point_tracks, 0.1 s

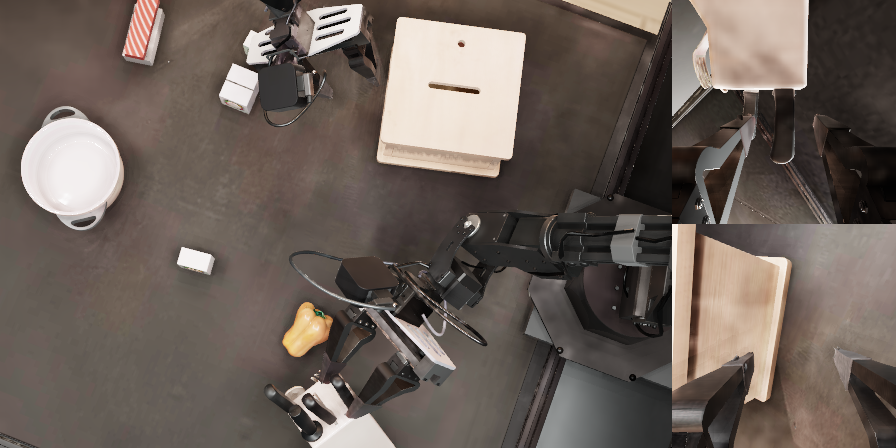R 17 -165 1294, 51 49 71, -85 16 50, 59. L 6 176 1136, -66 73 16, 50 59 -63, 45. Camera 1303, 0 -15 -99
0: (296.5, 22.6, 1.209)
1: (379.0, 78.1, 1.274)
2: (322.2, 92.6, 1.314)
10: (419.8, 309.6, 1.117)
11: (358.1, 413.8, 1.115)
12: (326.8, 370.7, 1.157)

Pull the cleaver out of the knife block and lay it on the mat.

0: (296.4, 22.7, 1.209)
1: (378.9, 78.2, 1.274)
2: (322.1, 92.7, 1.313)
10: (419.7, 309.8, 1.117)
11: (346.9, 398.7, 1.130)
12: (337.3, 385.5, 1.142)
